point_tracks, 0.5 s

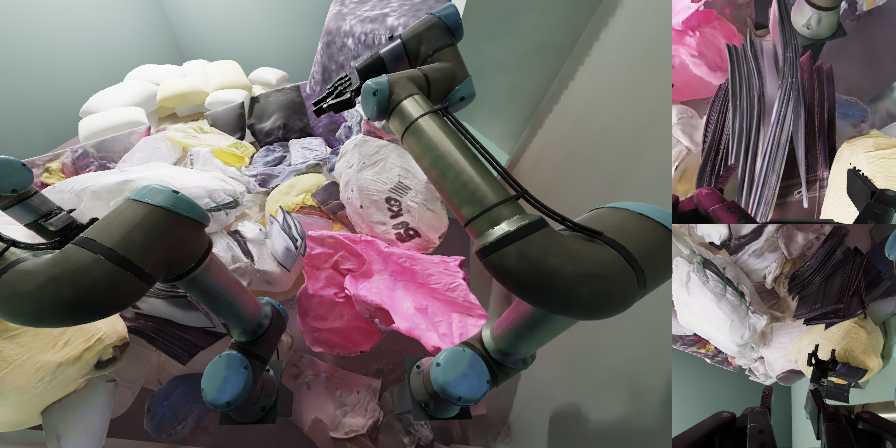R -41 -280 611, -86 36 36, 6 77 -63, 31. L -652 104 710, 36 74 57, -36 67 -65, 87. Camera 1016, -3 -63 -77
0: (363.7, 79.4, 0.568)
1: (318.7, 102.8, 0.627)
2: (319.1, 113.0, 0.594)
10: (61.9, 230.1, 0.642)
11: (84.6, 276.5, 0.676)
12: (121.0, 247.1, 0.745)

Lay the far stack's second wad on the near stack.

done
